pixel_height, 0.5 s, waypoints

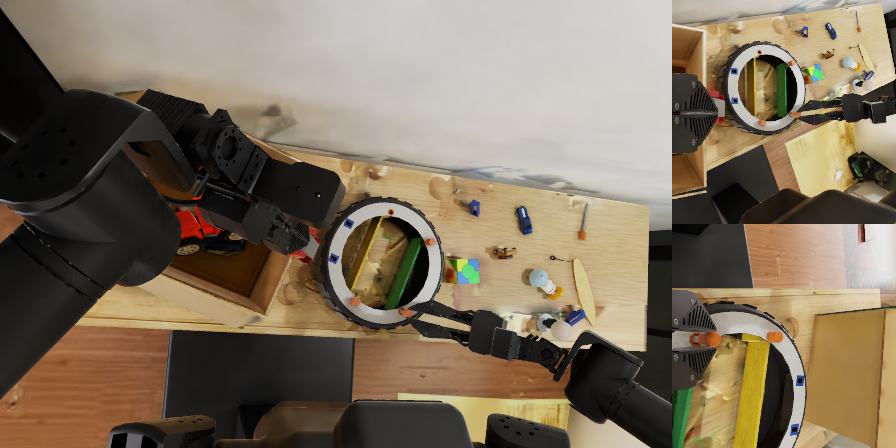R 429 897 -117, -69 71 17, 25 0 97, 15. L 120 600 28, 52 82 -24, -42 0 -91, 0. Camera 1019, 28 96 7, 96 -28 0

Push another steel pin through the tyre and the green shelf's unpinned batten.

R413314110500500499497 L296237419500500500500
